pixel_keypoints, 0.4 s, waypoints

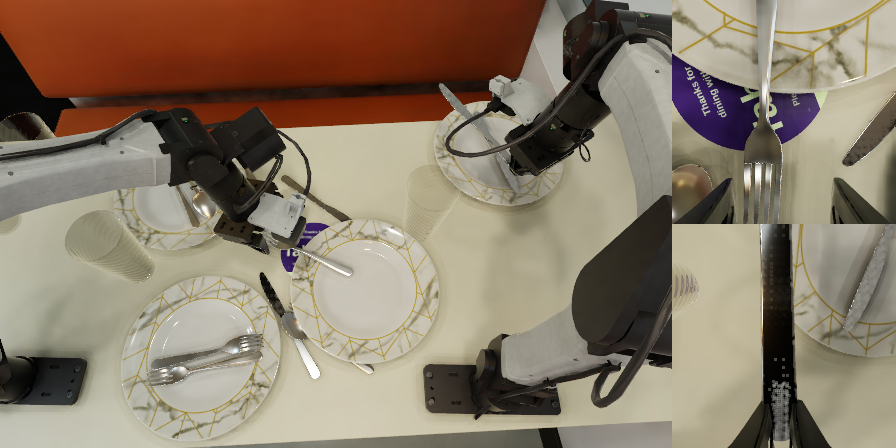R 279 -89 613, -5 33 94, 84 -50 22, 12. L -112 20 681, 31 52 79, -36 84 -41, 48. Camera 688, -2 -44 -90

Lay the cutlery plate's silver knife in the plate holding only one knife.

R732350601685419583695412578 L402444504429530504448485499
